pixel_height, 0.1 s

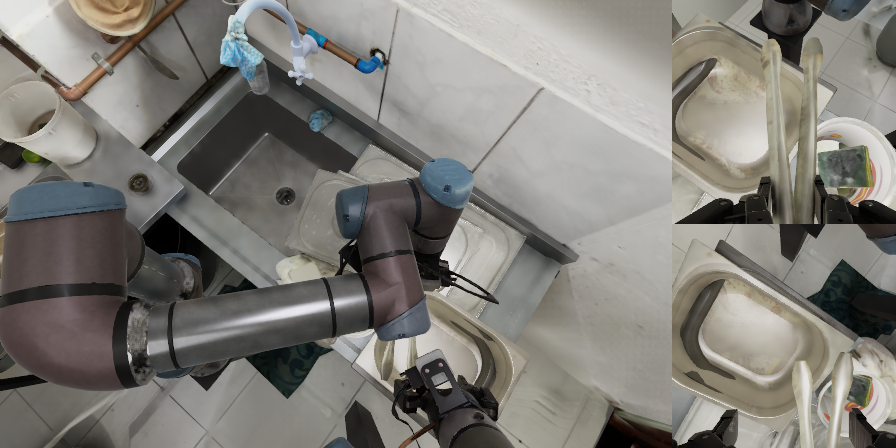R 173 670 -86, 2 96 27, -100 0 9, 88. L 147 735 87, -3 93 -37, -100 0 8, 36. Camera 998, 0 96 29, 100 0 0

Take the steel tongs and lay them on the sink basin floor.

R439390343500500500500 L406285263500500500464
